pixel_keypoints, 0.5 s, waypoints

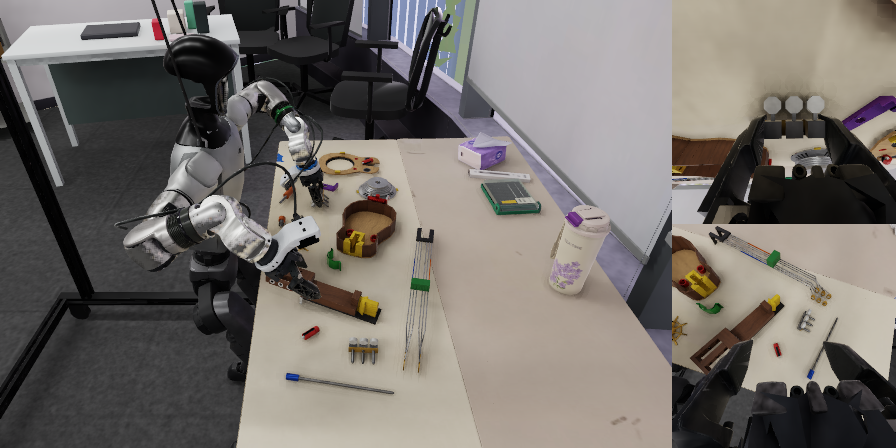R -48 100 878, 61 48 63, 35 55 -76, 81. L -45 -73 1373, 29 77 57, 0 -60 80, 58. Camera 768, 0 -81 -59

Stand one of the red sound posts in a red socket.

R428538500 L471409500485449504484476496
